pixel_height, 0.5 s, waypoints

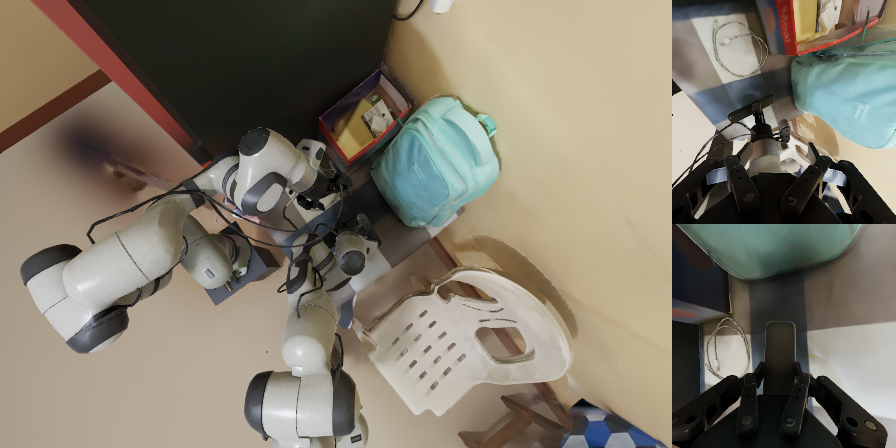R 32 1235 135, -1 94 35, 51 31 -81, 52. L 1 945 189, 48 86 -15, 84 -40 37, 88. Camera 1317, 0 99 13, 100 0 0

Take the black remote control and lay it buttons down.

R345231034487489458460 L337201371500500500500
